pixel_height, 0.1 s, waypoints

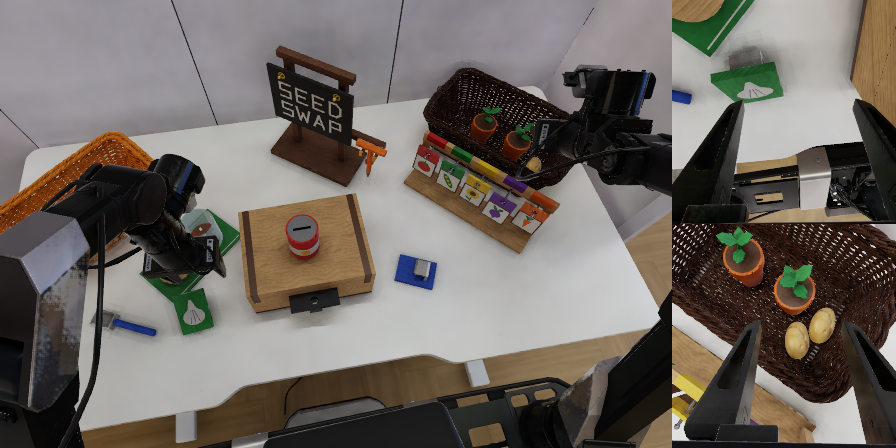R 371 568 478, 6 67 74, 100 -1 -7, 53. L -224 649 244, 8 100 -2, 99 -7 13, 72. Camera 757, 0 89 46, 100 0 0

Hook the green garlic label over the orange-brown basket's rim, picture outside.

R551130189500500500499 L184279094482487503501
